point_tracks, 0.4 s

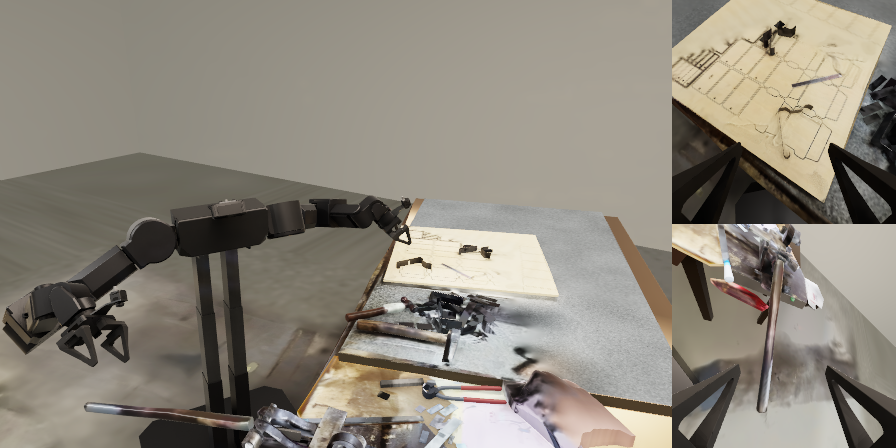R -471 279 1052, 63 72 -29, -23 -18 -96, 99. L 237 45 1807, 64 63 44, 31 32 -90, 99. Base. Camera 799, 0 -94 -34
0: (81.0, 313.9, 1.087)
1: (127.0, 356.4, 1.109)
2: (89.4, 360.5, 0.996)
10: (382.3, 215.2, 1.753)
11: (409.6, 242.6, 1.753)
12: (395.4, 231.1, 1.860)
base: (0.000, 0.000, 0.000)

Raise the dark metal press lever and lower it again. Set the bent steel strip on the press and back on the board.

0: (80.9, 314.0, 1.087)
1: (127.0, 356.5, 1.109)
2: (89.3, 360.7, 0.995)
10: (382.3, 215.1, 1.754)
11: (409.6, 242.6, 1.753)
12: (395.5, 231.2, 1.860)
base: (0.020, -0.005, -0.023)
